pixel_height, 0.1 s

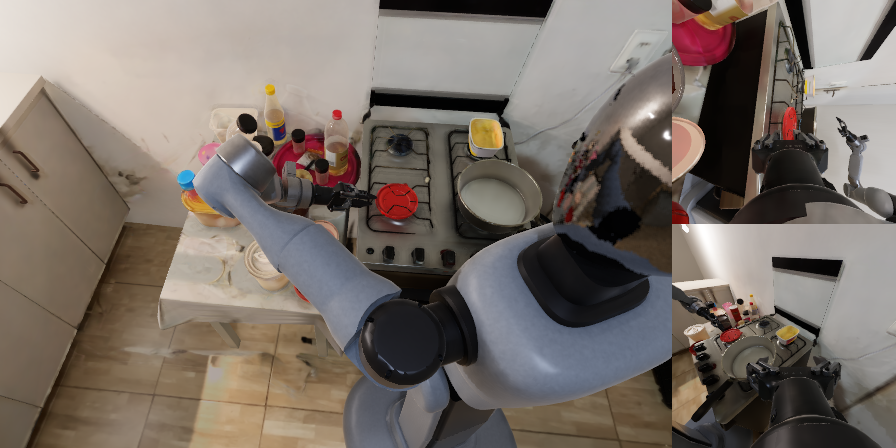R 618 730 653, -54 59 60, 74 -1 67, 102. L 96 905 634, 92 37 16, 36 -93 5, 28. Camera 1113, 0 85 52, 100 0 0

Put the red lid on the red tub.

L373202203499501501499
